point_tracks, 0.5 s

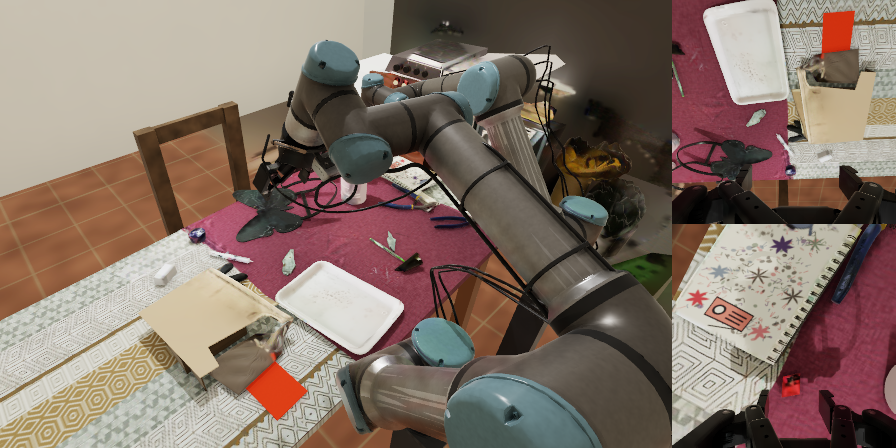R 124 -247 1589, 0 78 63, -30 60 -74, 54. L -103 -71 816, -33 48 81, -73 42 -54, 88. Camera 875, 0 -78 -63
0: (369.9, 131.4, 1.514)
1: (370.5, 155.4, 1.617)
2: (365.8, 164.7, 1.562)
10: (299.1, 149.9, 0.719)
11: (261.2, 198.6, 0.787)
12: (304.7, 178.4, 0.845)

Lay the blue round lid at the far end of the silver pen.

0: (369.0, 132.6, 1.519)
1: (369.6, 156.3, 1.623)
2: (365.0, 165.7, 1.568)
10: (296.4, 146.4, 0.723)
11: (259.5, 195.7, 0.791)
12: (302.8, 175.8, 0.850)
